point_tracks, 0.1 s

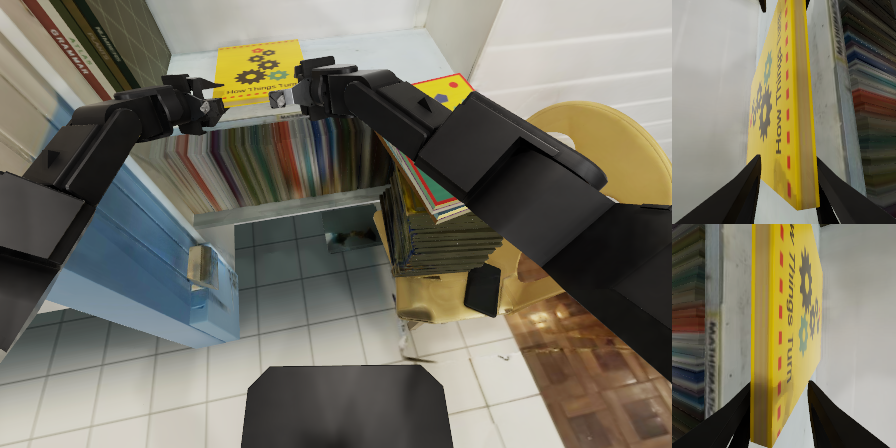R -72 -281 613, -53 -39 75, -12 -84 -52, 38. L -233 -256 603, 53 -48 70, 9 85 52, 39. Base. Camera 445, -1 -50 -87
0: (331.4, 90.4, 0.523)
1: (303.4, 102.2, 0.628)
2: (298.4, 71.4, 0.598)
10: (165.8, 110.0, 0.519)
11: (224.9, 112.3, 0.618)
12: (216.5, 81.2, 0.588)
base: (0.000, 0.000, 0.000)

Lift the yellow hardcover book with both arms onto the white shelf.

0: (330.5, 91.0, 0.530)
1: (304.7, 110.4, 0.641)
2: (298.6, 74.0, 0.610)
10: (167.3, 111.5, 0.528)
11: (226.7, 120.7, 0.631)
12: (217.5, 84.6, 0.601)
